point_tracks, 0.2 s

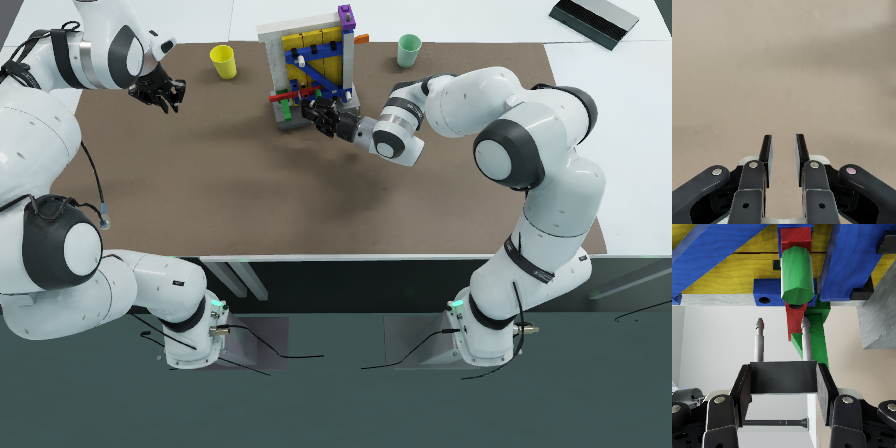R -86 -328 1116, -89 -42 18, 0 40 92, 49. L -425 -299 1002, -1 31 95, 100 -8 3, 22. Camera 1034, 0 -40 -92
0: (343.5, 124.9, 1.094)
1: (305.1, 100.9, 1.084)
2: (306.7, 117.0, 1.147)
10: (149.5, 76.1, 0.888)
11: (178.5, 106.9, 1.003)
12: (162.0, 108.0, 1.001)

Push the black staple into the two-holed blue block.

0: (341.0, 122.0, 1.102)
1: (303.4, 103.1, 1.111)
2: (304.2, 109.8, 1.138)
10: (149.4, 76.1, 0.888)
11: (178.5, 106.9, 1.003)
12: (161.9, 108.0, 1.001)
